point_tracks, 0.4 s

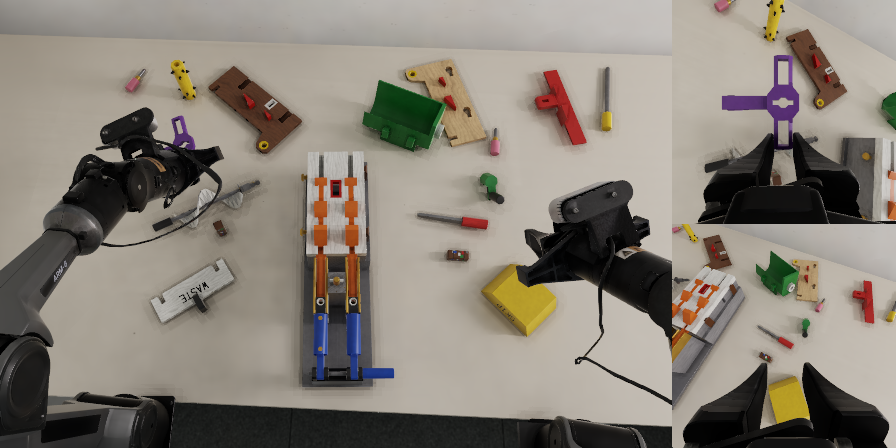R 269 11 668, -24 -29 93, 93 -34 14, 33. L -229 -85 802, 10 -19 98, 93 -34 -16, 18. Camera 840, -1 -38 -93
0: (615.7, 266.1, 0.557)
1: (528.2, 239.4, 0.664)
2: (564.6, 225.2, 0.672)
10: (152.7, 176.6, 0.685)
11: (198.2, 163.9, 0.799)
12: (176.3, 172.9, 0.805)

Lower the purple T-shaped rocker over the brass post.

0: (615.7, 266.1, 0.557)
1: (528.0, 239.6, 0.664)
2: (564.9, 225.1, 0.672)
10: (163.0, 174.0, 0.671)
11: (213.6, 164.2, 0.782)
12: (202.0, 175.1, 0.790)
